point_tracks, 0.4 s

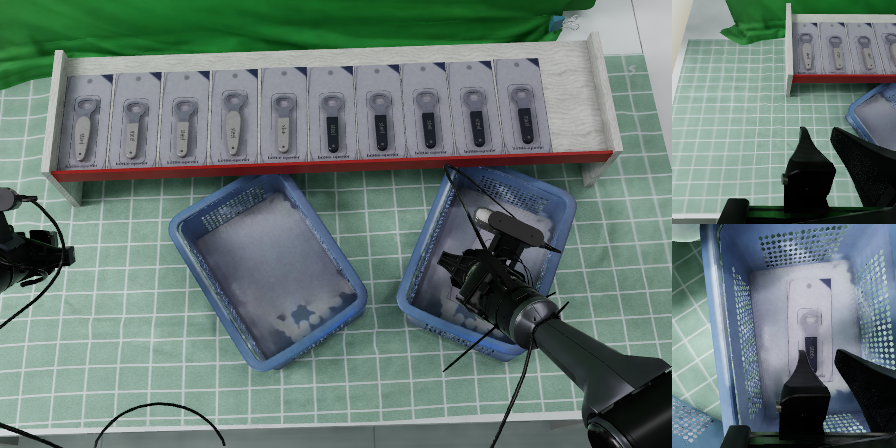R 222 78 1015, 18 2 98, 88 44 -17, 39. L -381 21 875, 0 -23 97, 100 -2 0, 33. Camera 1024, 0 -35 -94
0: (489.8, 282.0, 0.897)
1: (468.4, 268.0, 1.020)
2: (505.5, 286.1, 1.010)
10: (-10.7, 268.2, 0.758)
11: (56.5, 240.5, 0.874)
12: (14.3, 241.2, 0.875)

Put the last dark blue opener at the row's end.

0: (484.4, 284.5, 0.925)
1: (464.2, 270.5, 1.048)
2: (500.4, 288.5, 1.037)
10: (-10.6, 268.4, 0.758)
11: (56.7, 240.6, 0.875)
12: (14.1, 241.4, 0.875)
